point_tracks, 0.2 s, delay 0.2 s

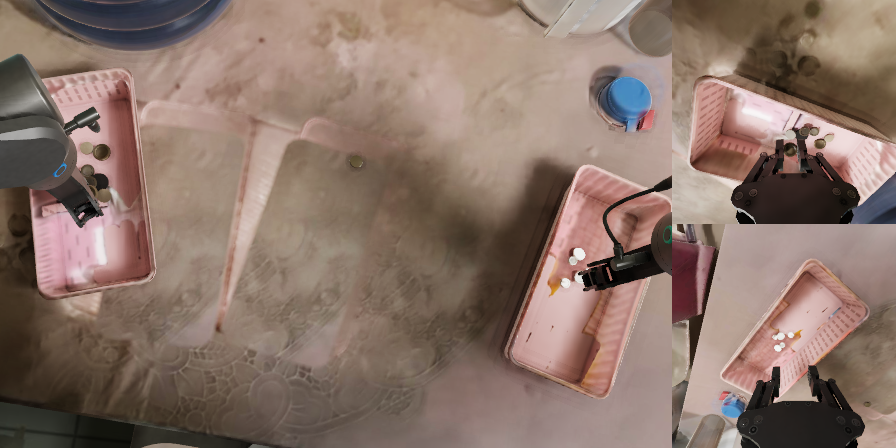R 267 48 751, -7 20 98, -96 26 -12, 33. L -259 -30 797, -7 18 98, -51 -85 12, 16. Camera 847, 8 -19 -98
0: (673.7, 254.3, 0.633)
1: (636.8, 266.7, 0.754)
2: (586.8, 281.2, 0.747)
10: (49.2, 165.4, 0.679)
11: (75.1, 180.2, 0.799)
12: (91.6, 209.6, 0.795)

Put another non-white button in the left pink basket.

0: (673.4, 254.5, 0.633)
1: (636.7, 266.6, 0.754)
2: (586.6, 281.2, 0.748)
10: (56.6, 175.3, 0.706)
11: (80.3, 190.6, 0.825)
12: (95.0, 216.9, 0.821)
